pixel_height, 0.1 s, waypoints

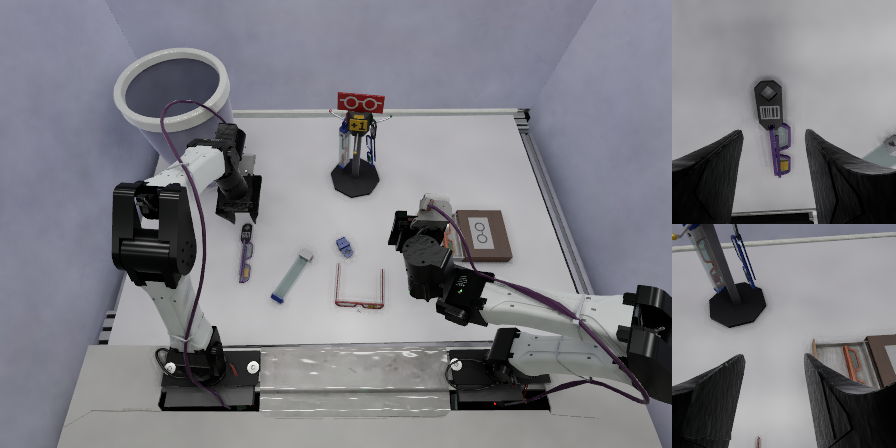R 157 657 388, 2 14 99, 100 3 -2, 49. L -232 792 464, 3 99 15, 100 -2 -2, 50. Camera 851, 0 87 49, 100 0 0

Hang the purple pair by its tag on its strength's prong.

R411216194499499500501 L242223057494499502500
